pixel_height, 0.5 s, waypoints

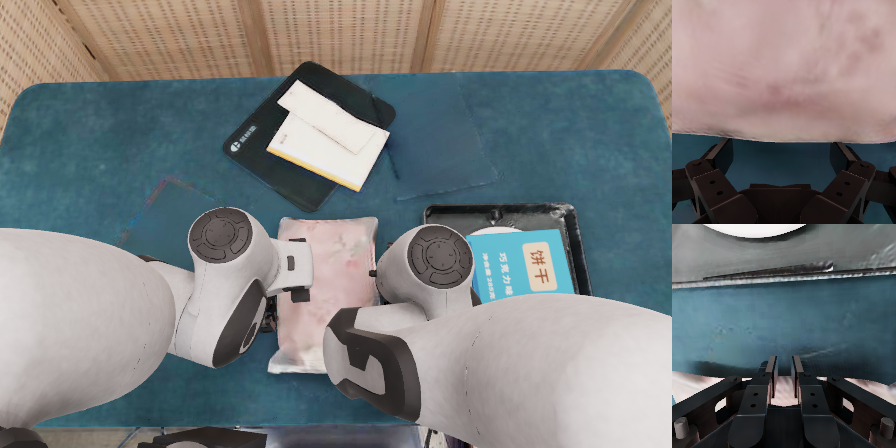R 72 793 182, -8 99 13, -4 13 -99, 15. L -130 806 175, 2 100 2, 7 2 -100, 85. Camera 847, -2 94 35, 100 2 0

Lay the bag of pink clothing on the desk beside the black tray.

R383288030502499500500 L280292016503501499501
